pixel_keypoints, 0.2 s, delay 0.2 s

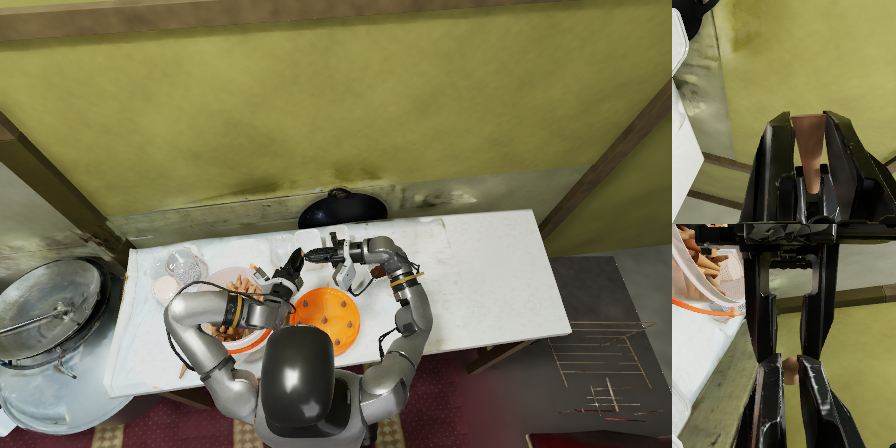R -64 78 904, -97 11 23, -24 -67 -70, 7. L -87 72 918, 31 -73 61, -19 -68 -71, 15. Camera 1114, 0 -52 -86

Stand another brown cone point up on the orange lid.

R522542499475552496472545502 L444607500461535494467554506
